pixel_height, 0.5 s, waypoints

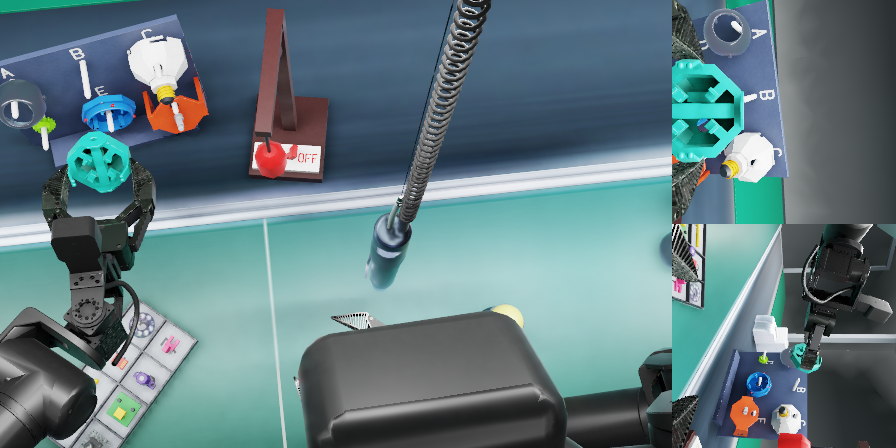R -47 1060 149, -85 2 53, 53 -1 85, 95. L -320 968 383, -14 25 96, 99 7 13, 80. Camera 1217, 0 96 29, 100 0 0

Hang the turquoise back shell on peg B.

R350339154489503482485 L086135254521488499487
